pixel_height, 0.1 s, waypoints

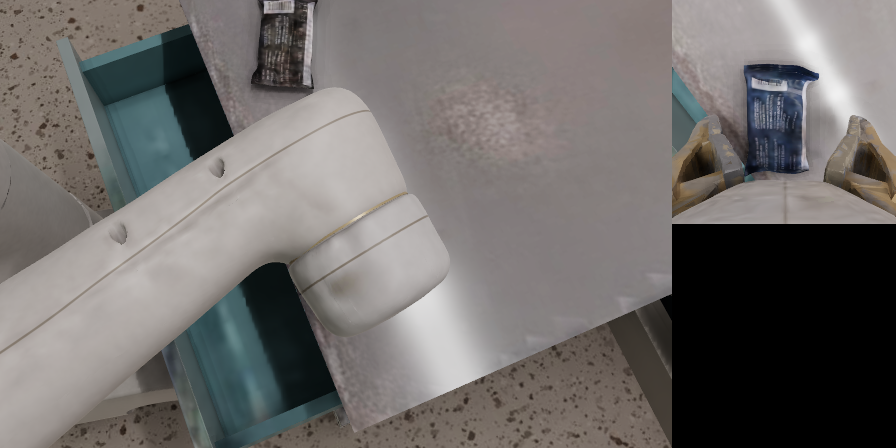R 13 587 172, 5 97 24, 98 0 -18, 99. Camera 625, 0 95 30, 100 0 0

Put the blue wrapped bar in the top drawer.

R349244014500502501501
